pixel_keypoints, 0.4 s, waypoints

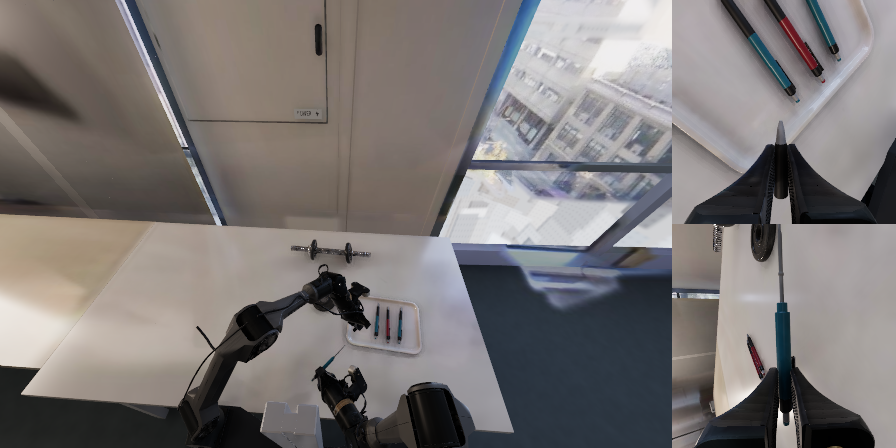R -45 450 783, -48 -18 86, 34 86 37, 9. L 77 343 885, 40 77 49, 59 20 -78, 9. Camera 952, 1 -71 -71

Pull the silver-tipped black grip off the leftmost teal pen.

R505768499485718501486725497 L489628505497661524497654515
